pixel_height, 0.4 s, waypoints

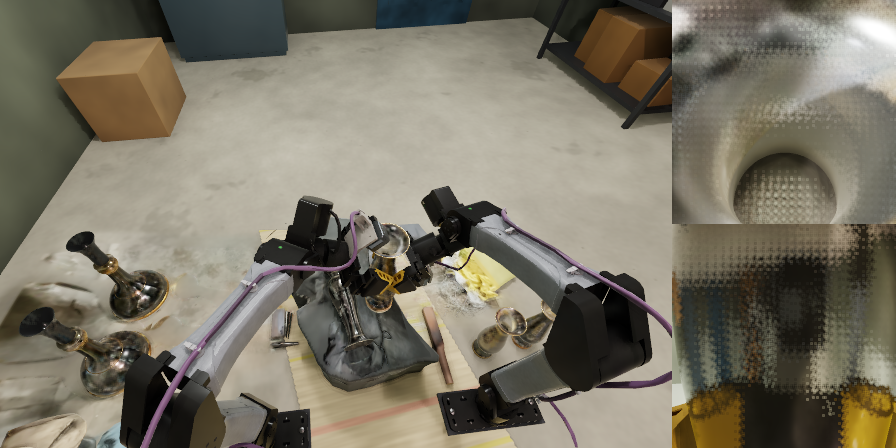R 84 581 347, -87 47 -18, 19 -1 -98, 65. L 77 538 347, 88 44 16, 20 -3 -98, 88. Camera 1118, -2 77 64, 100 3 0

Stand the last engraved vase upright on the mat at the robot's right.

R428259543503532510459 L345268565494497506505
